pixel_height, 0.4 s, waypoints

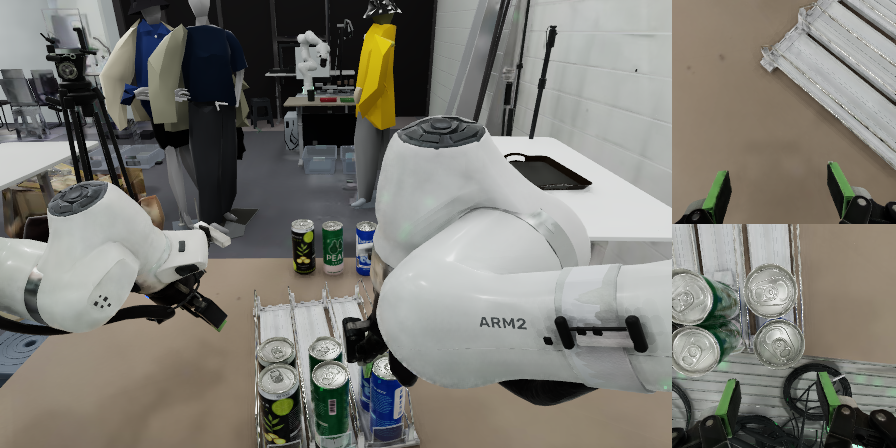R 71 408 426, -4 97 26, 99 -1 17, 63. L -248 479 628, 18 87 46, 83 12 -54, 81. Camera 581, -1 43 90, 100 2 0

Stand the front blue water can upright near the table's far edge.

R387376117500499500501 L204315102500500500499
